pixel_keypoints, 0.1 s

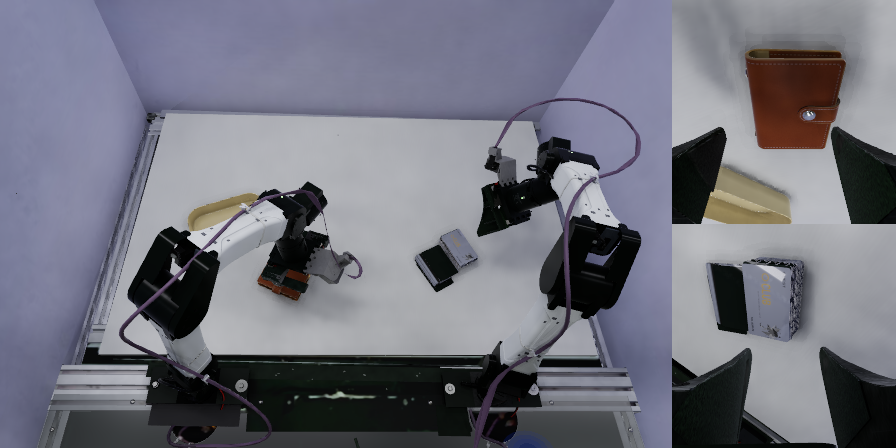R 352 6 999, -52 27 81, 79 -20 57, 54. L -109 98 987, 12 55 82, -38 79 -47, 86. Camera 957, 4 -51 -86

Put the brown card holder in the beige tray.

R698479487640507488662496491 L440528503442601498464541503
